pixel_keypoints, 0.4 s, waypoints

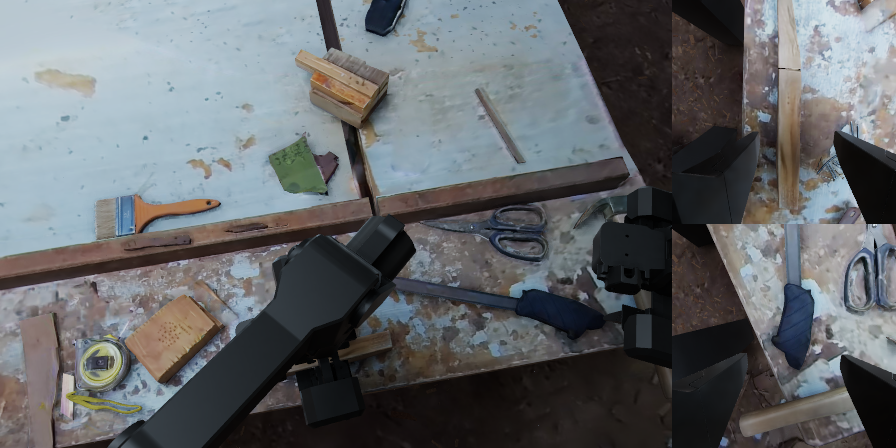R 325 77 619, -17 36 92, 23 -89 39, 63. L -31 150 647, -15 41 90, -25 -90 37, 49. Camera 748, 0 -40 -91

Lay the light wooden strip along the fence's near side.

R855553500776652498778548501 L491664612472657593484739592
